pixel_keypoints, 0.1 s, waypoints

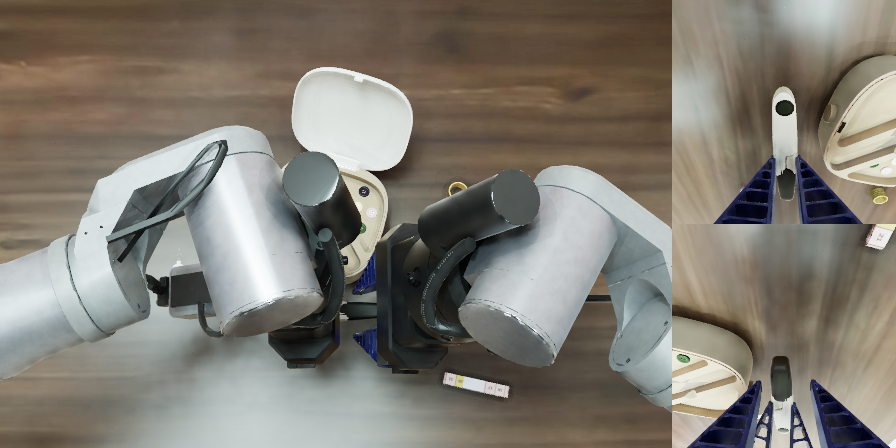R 25 83 816, -33 21 92, 1 98 -21, 40. L -8 79 814, 13 28 95, -1 -96 28, 17. Camera 866, 1 -28 -96

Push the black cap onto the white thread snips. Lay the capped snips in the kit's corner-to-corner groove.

R616601503558574503560676503 L461582488483608487483641493
